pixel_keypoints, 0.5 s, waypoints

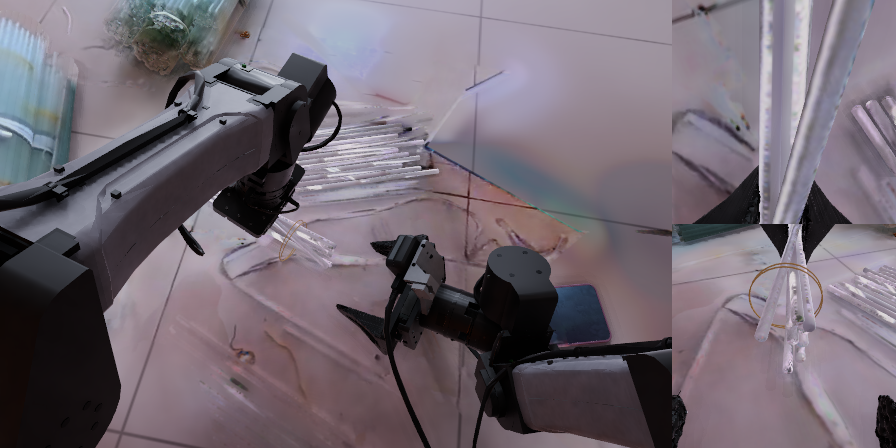R 35 69 549, -85 -28 45, 48 -78 41, 93. L -109 -17 583, -25 30 92, 49 -78 38, 14. Camera 581, 2 -42 -91

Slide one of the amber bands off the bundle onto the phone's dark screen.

R614630498500633491543517492 L428429500426469498414494501
